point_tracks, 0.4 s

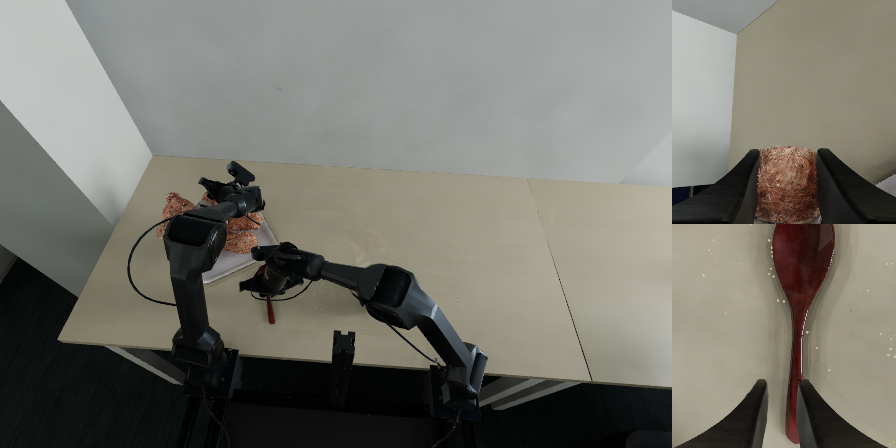R -186 187 960, -32 50 81, 92 -3 38, 16. L -365 -91 1065, -66 -12 74, 61 47 63, 30. Camera 961, 1 -57 -82
0: (275.8, 275.7, 0.863)
1: (261.2, 293.2, 0.953)
2: (274.4, 291.8, 0.967)
10: (233.5, 196.6, 0.977)
11: (222.5, 198.3, 1.081)
12: (208.7, 189.6, 1.050)

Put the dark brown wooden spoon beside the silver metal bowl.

0: (277.1, 273.3, 0.865)
1: (262.9, 290.2, 0.956)
2: (275.9, 288.9, 0.970)
10: (233.3, 199.6, 0.987)
11: (217.0, 198.6, 1.079)
12: (211.7, 195.1, 1.066)
